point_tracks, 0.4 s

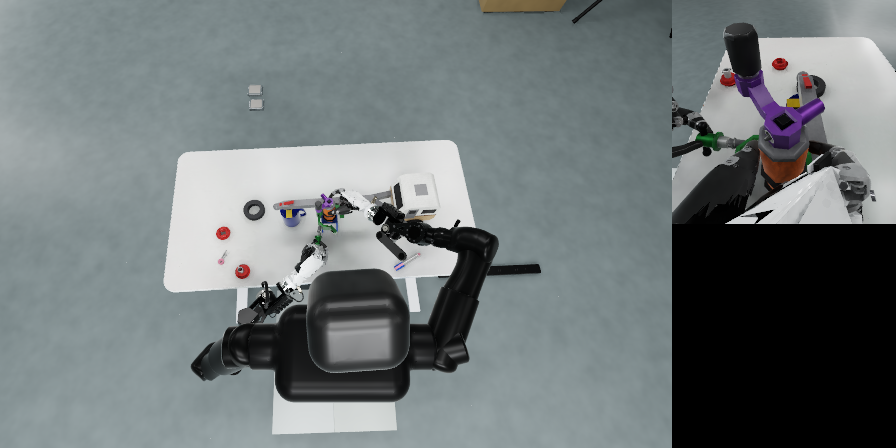R -24 -60 1099, -87 21 44, -5 -93 35, 39, tips -17 114 200, -17 170 214, -29 117 165, -49 121 160, -70 124 156. L -62 64 1117, 20 -75 63, 91 -9 -40, 18, tips 20 110 206, 22 159 209, 30 114 158, 51 119 153, 72 125 149. Camera 1207, 1 -35 -94
0: (361.3, 197.4, 1.047)
1: (329.3, 214.4, 1.089)
2: (328.6, 198.2, 1.110)
3: (-0.017, 0.114, 0.200)
4: (-0.017, 0.170, 0.214)
5: (-0.029, 0.117, 0.165)
6: (-0.049, 0.121, 0.160)
7: (-0.070, 0.124, 0.156)
10: (308.8, 272.2, 1.041)
11: (322.7, 242.3, 1.109)
12: (312.9, 243.0, 1.124)
13: (0.020, 0.110, 0.206)
14: (0.022, 0.159, 0.209)
15: (0.030, 0.114, 0.158)
16: (0.051, 0.119, 0.153)
17: (0.072, 0.125, 0.149)

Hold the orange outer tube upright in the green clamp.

0: (361.3, 197.4, 1.047)
1: (329.1, 209.0, 1.096)
2: (328.8, 203.5, 1.103)
3: (-0.017, 0.113, 0.201)
10: (315.0, 271.8, 1.042)
11: (324.9, 241.7, 1.114)
12: (319.7, 242.2, 1.121)
15: (0.030, 0.114, 0.157)
